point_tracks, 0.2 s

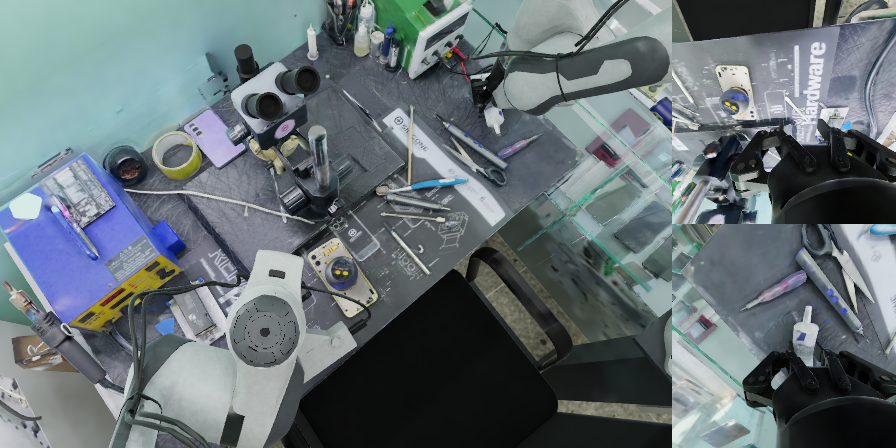R 337 -254 1052, -2 31 95, -100 5 -3, 40. L -112 146 817, -12 12 99, -83 53 -17, 62. Camera 937, 0 -32 -95
0: (511.3, 73.6, 0.938)
1: (505.0, 106.4, 1.053)
2: (477.8, 107.5, 1.051)
10: (268.3, 315.4, 0.699)
11: (248.3, 324.2, 0.810)
12: (290.0, 296.8, 0.824)

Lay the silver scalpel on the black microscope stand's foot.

0: (517.3, 69.0, 0.916)
1: (502.3, 104.0, 1.030)
2: (492.8, 104.5, 1.030)
10: (291.8, 297.7, 0.705)
11: (269.6, 312.3, 0.815)
12: (309.5, 283.5, 0.830)
